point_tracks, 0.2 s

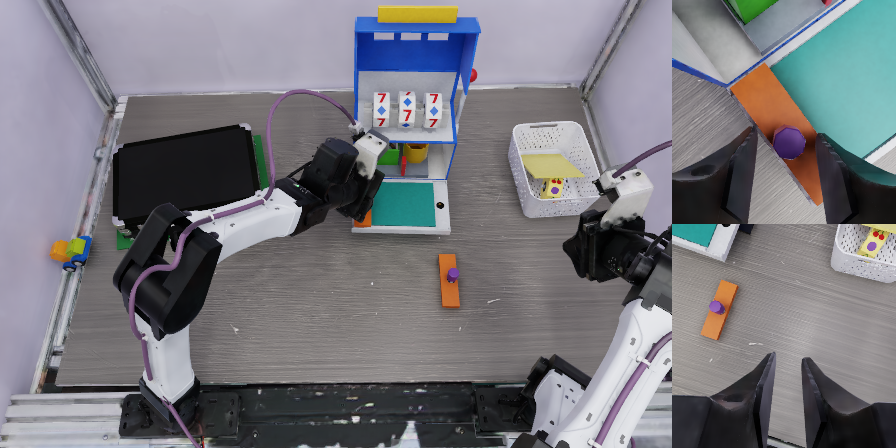R 363 29 801, -22 -40 89, 96 -26 12, 19. L 48 -55 1027, 50 -22 84, 79 52 -33, 44. Camera 970, -2 -49 -87
0: (633.1, 282.2, 0.694)
1: (564.6, 246.3, 0.799)
2: (588.0, 239.5, 0.804)
10: (329.3, 207.8, 0.926)
11: (374.1, 203.8, 1.016)
12: (347.6, 187.3, 1.037)

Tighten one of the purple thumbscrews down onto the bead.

0: (633.2, 282.3, 0.695)
1: (564.6, 246.3, 0.799)
2: (588.1, 239.4, 0.804)
10: (339.4, 217.0, 0.915)
11: (366.9, 197.1, 1.020)
12: (334.2, 191.8, 1.028)
